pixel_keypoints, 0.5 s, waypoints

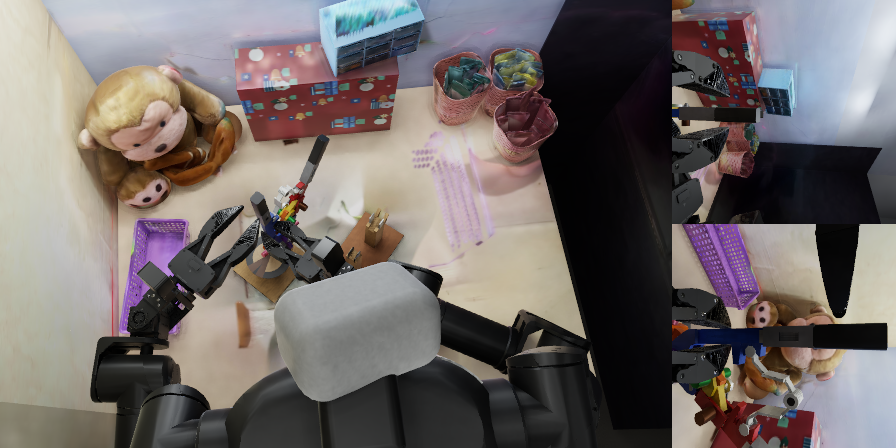R -138 14 1148, -75 -47 47, 63 -73 27, 18. L -162 -13 1020, 62 -73 27, 78 57 -24, 35. Camera 1266, -2 -35 -93

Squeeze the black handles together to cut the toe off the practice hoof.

R476553500430515502437505498 L373555500430496501406469501
